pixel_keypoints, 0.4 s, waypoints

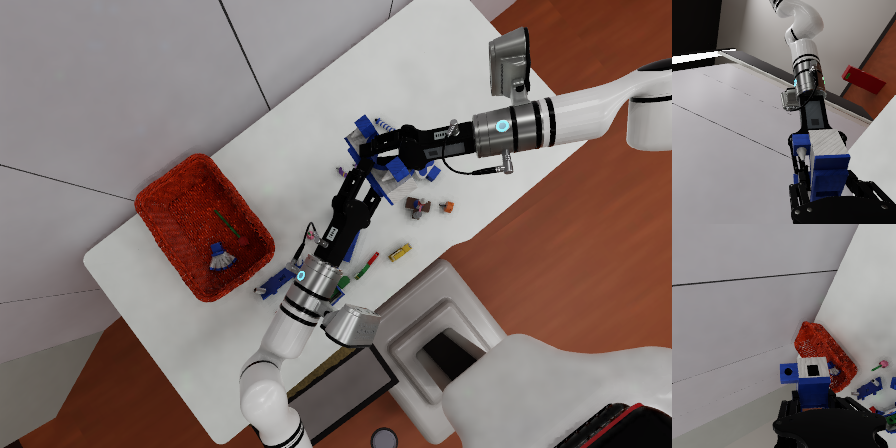R 56 -98 485, -91 11 40, 41 28 86, 36. L 50 -66 477, 47 -88 7, 42 29 86, 53. Camera 825, 0 -9 -100

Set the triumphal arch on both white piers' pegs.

R624375500535395534539405469 L496538501544444504527410496
